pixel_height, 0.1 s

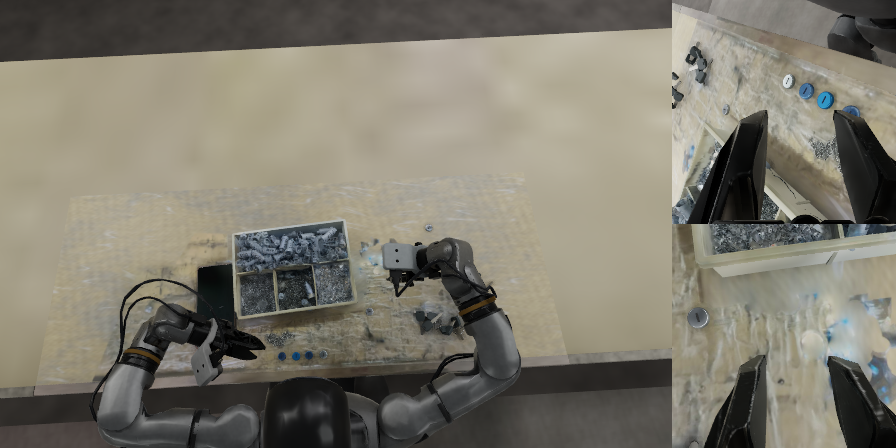R 109 868 222, -54 84 4, 2 -3 100, 30. L -164 847 57, 82 51 -26, -57 69 -44, 31. Camera 951, -1 94 35, 100 1 0

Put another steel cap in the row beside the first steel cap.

R400262078500516502501 L256351104500500500501
